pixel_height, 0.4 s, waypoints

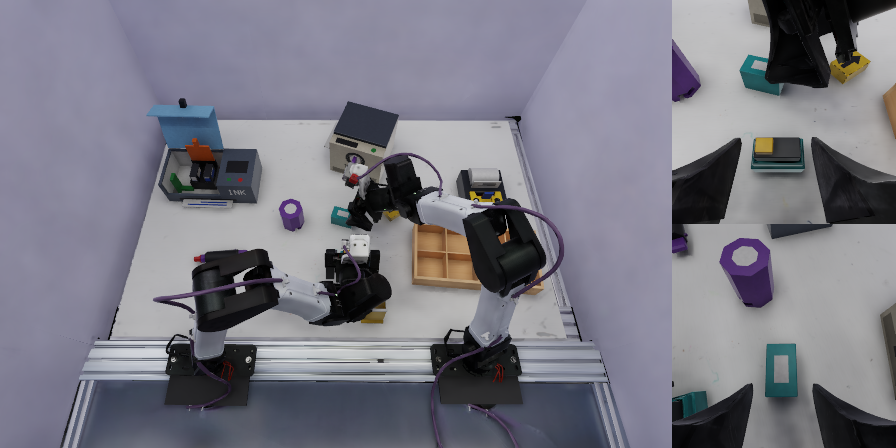R 37 891 511, -81 54 25, 30 1 95, 62. L 31 897 395, 1 25 97, 100 0 -1, 71. Camera 957, -1 88 47, 100 1 0

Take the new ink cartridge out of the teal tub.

R352211065500499501499 L352252058499501501501
